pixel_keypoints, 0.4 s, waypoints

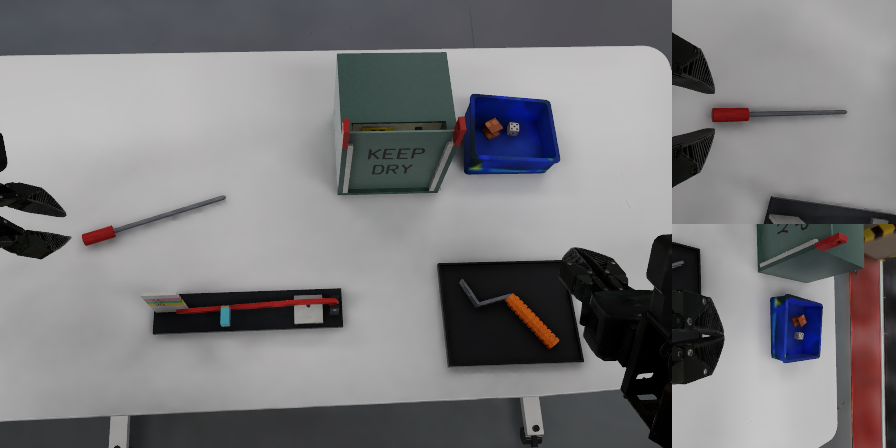R 296 40 757, -6 -46 89, 100 -2 5, 0. L -379 4 843, 44 17 88, 33 88 -33, 34. Camera 858, 4 -38 -92

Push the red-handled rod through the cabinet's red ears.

R783634500730549500746548500 L179495552258544546248490547
